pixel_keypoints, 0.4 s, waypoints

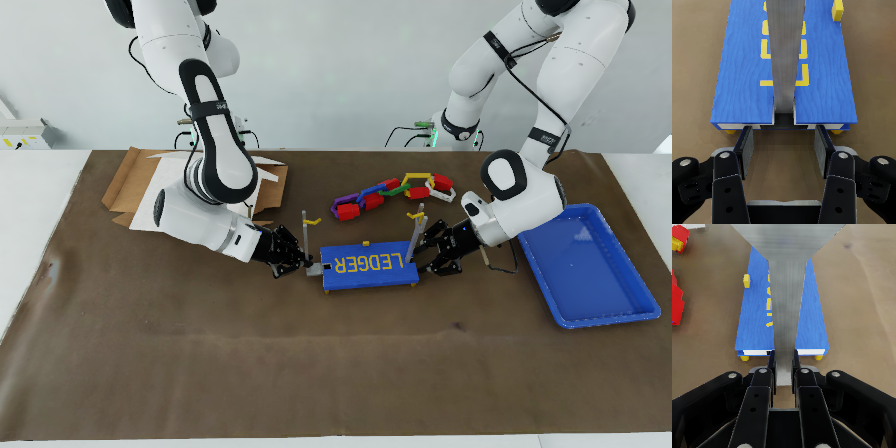R -68 85 922, 76 33 55, 8 80 -59, 15. L 205 90 977, -72 45 52, -10 -82 57, 52. Camera 876, 2 -58 -82

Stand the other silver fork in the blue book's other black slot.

R432530501476549496476560505 L625523500579534502586575498
